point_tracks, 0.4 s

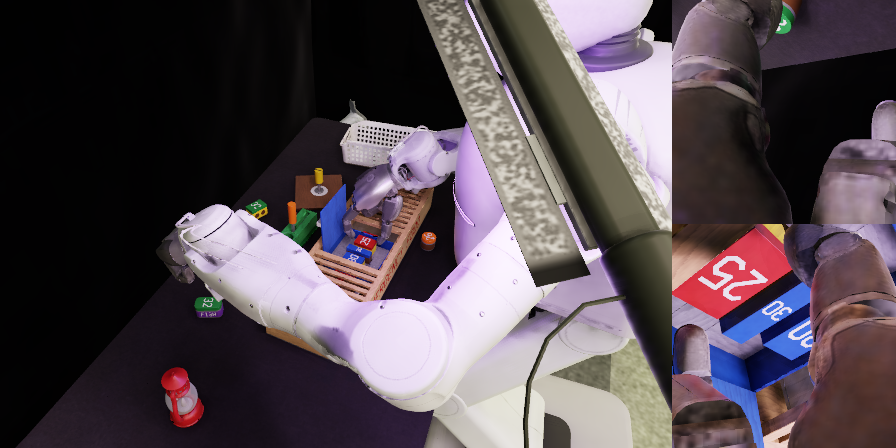R 70 24 1113, -4 82 58, 95 22 -24, 51, tips -54 -64 202, -51 -126 202, -26 -77 96, -5 -81 91, 14 -87 80. L -235 69 924, 7 49 87, -97 -16 17, 60, tips -49 61 200, -48 131 199, -22 72 103, -2 75 100, 16 82 88. Camera 804, 1 -75 -66
0: (371.8, 189.0, 1.044)
1: (352.2, 231.4, 1.121)
2: (382.8, 238.5, 1.104)
3: (-0.054, -0.064, 0.202)
4: (-0.051, -0.126, 0.202)
5: (-0.026, -0.077, 0.096)
6: (-0.005, -0.081, 0.091)
7: (0.014, -0.087, 0.080)
10: (188.0, 230.1, 0.819)
11: (189.5, 257.4, 0.930)
12: (229.3, 265.0, 0.917)
13: (-0.049, 0.061, 0.200)
14: (-0.048, 0.131, 0.199)
15: (-0.022, 0.072, 0.103)
16: (-0.002, 0.075, 0.100)
17: (0.016, 0.082, 0.088)

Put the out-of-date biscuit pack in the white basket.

0: (371.7, 192.1, 1.048)
1: (351.4, 234.1, 1.126)
2: (383.2, 241.4, 1.108)
10: (188.0, 230.1, 0.819)
11: (189.2, 257.2, 0.931)
12: (229.8, 265.0, 0.916)
13: (-0.049, 0.062, 0.200)
14: (-0.048, 0.130, 0.199)
